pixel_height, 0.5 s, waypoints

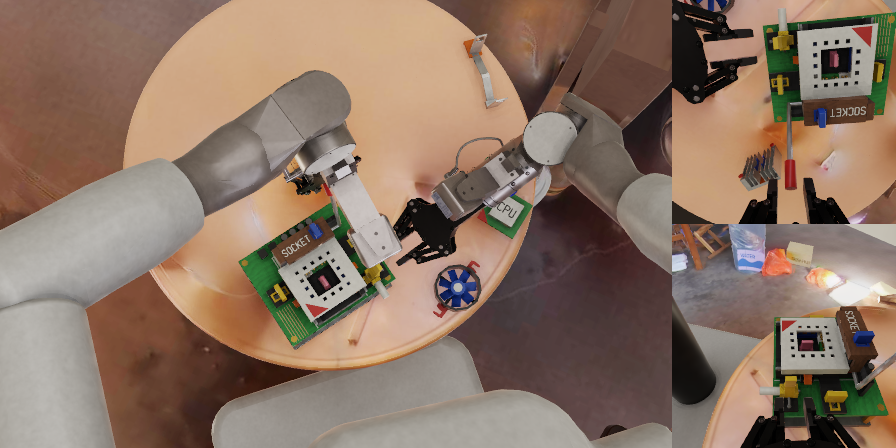R 87 1174 238, -72 50 -47, -55 -1 83, 18. L -13 1087 315, 1 100 5, -87 3 -50, 24. Camera 1304, 0 97 23, 100 0 0

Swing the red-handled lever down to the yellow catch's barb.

R399251130500500500499 L326180213500500500499
